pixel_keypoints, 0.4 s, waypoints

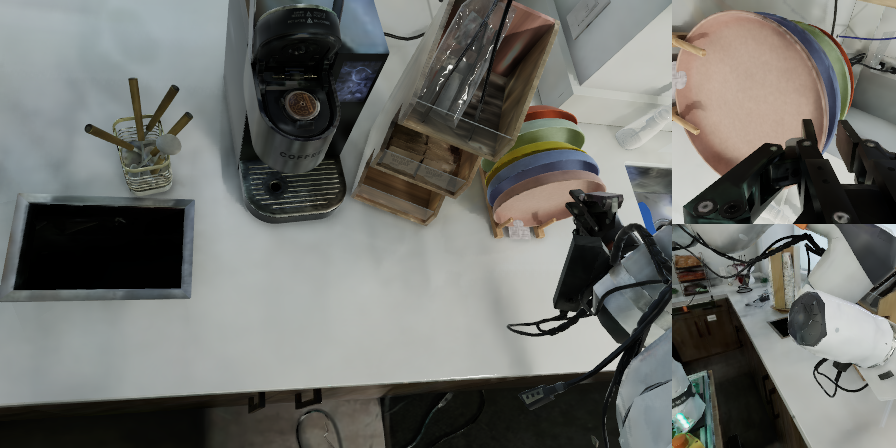R 408 -38 842, -11 -60 79, -4 -79 -61, 23. Camera 864, 25 -38 -89

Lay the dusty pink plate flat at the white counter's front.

R782530495741476493747448497
